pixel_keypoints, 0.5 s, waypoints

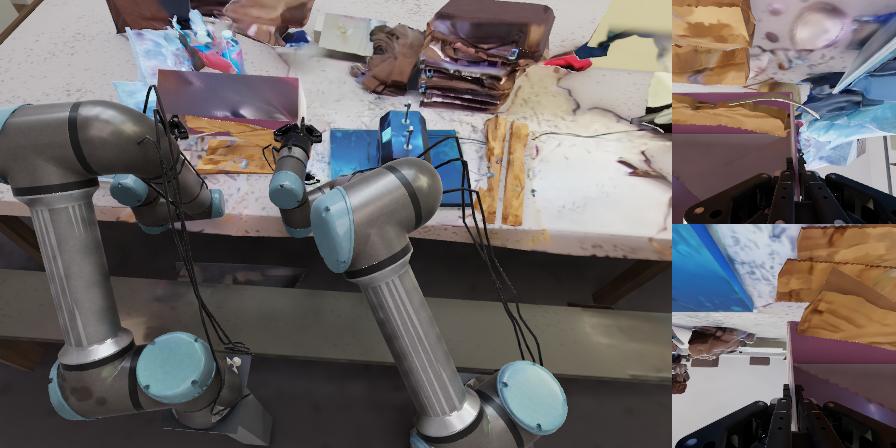R -97 -282 1112, 5 -70 71, -100 -4 2, 6. L -453 -296 1117, 5 -72 69, -100 -5 3, 6. Camera 1158, 1 -55 -84

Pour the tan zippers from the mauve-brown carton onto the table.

R460395509469351498463350498 L324389510335345499341345499
